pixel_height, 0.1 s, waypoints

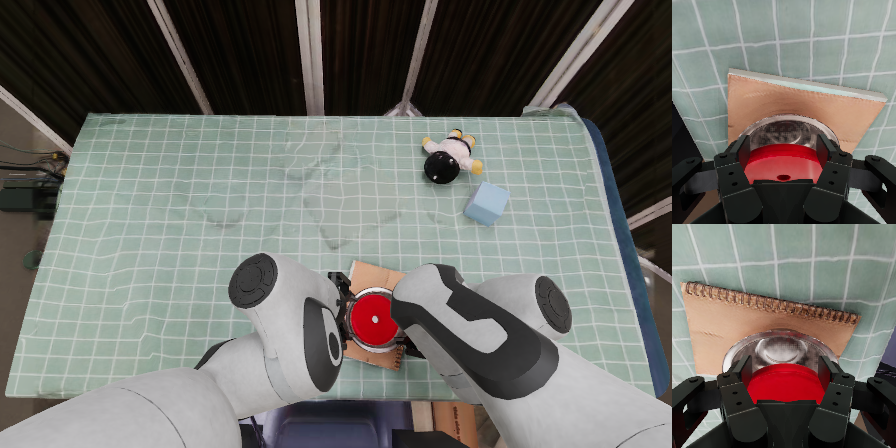R 131 739 84, -40 92 4, -8 1 -100, 60. L 27 726 92, 38 92 -1, 8 -2 100, 60. Camera 826, 0 93 37, 100 0 0

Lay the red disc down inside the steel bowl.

R401320071499501501499 L365317076497502497499
